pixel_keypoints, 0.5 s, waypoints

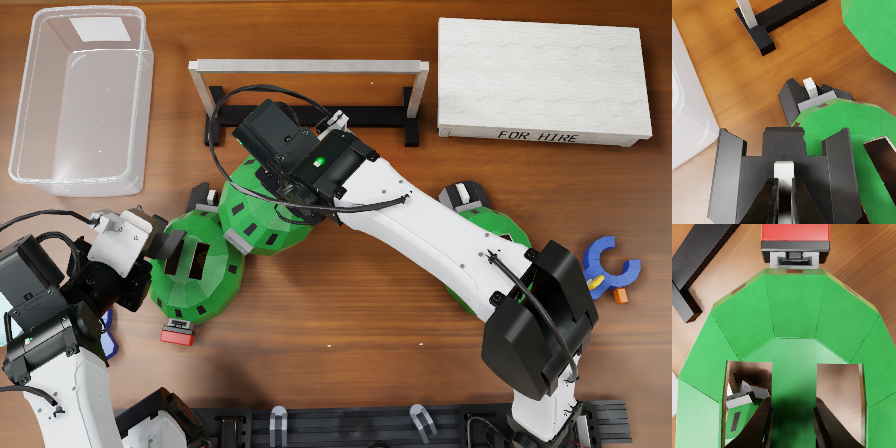R -63 -56 807, -20 -4 98, 72 67 18, 18. L -267 24 784, 25 -50 83, 87 48 3, 8. Camera 894, 0 -31 -95

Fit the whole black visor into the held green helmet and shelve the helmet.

R465431500452421502463435498 L327639453374568469362554465
